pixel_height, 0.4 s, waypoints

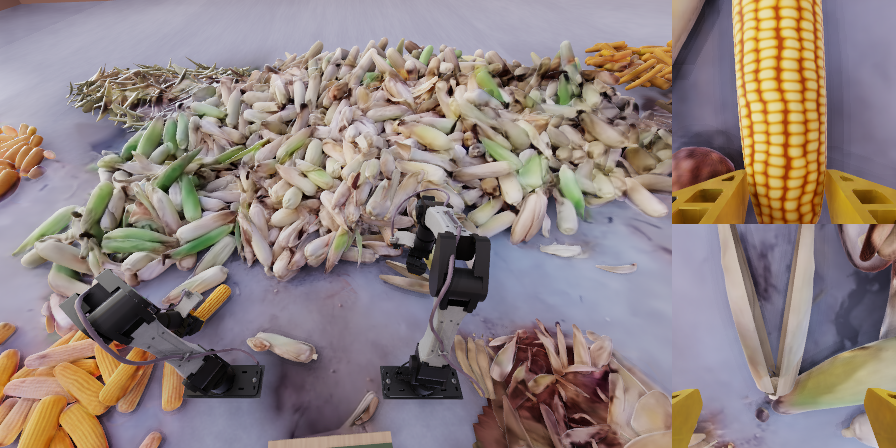R 258 784 482, 2 100 0, 38 -1 92, 93. L -506 900 328, 24 88 41, 83 3 -55, 41. Camera 943, -2 77 63, 100 3 0

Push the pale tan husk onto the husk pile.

R418262146494498497501 L200321035497503498516
